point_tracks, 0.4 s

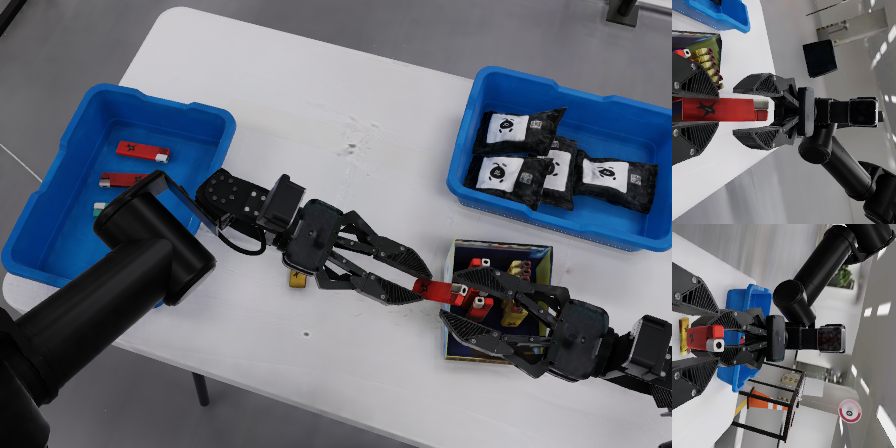R 135 83 735, -91 -33 24, 38 -90 21, 42. L 93 70 765, 91 41 7, -38 90 -21, 23. Camera 874, 0 -44 -90
0: (562.5, 337.4, 0.706)
1: (446.4, 323.3, 0.729)
2: (465.2, 272.5, 0.742)
10: (321.6, 242.7, 0.756)
11: (408.7, 301.3, 0.760)
12: (421.9, 267.6, 0.769)

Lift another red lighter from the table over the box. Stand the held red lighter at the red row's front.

0: (563.3, 336.0, 0.706)
1: (451.8, 309.4, 0.732)
2: (461.6, 283.2, 0.738)
10: (322.0, 242.7, 0.755)
11: (410.9, 296.9, 0.761)
12: (420.8, 271.5, 0.768)
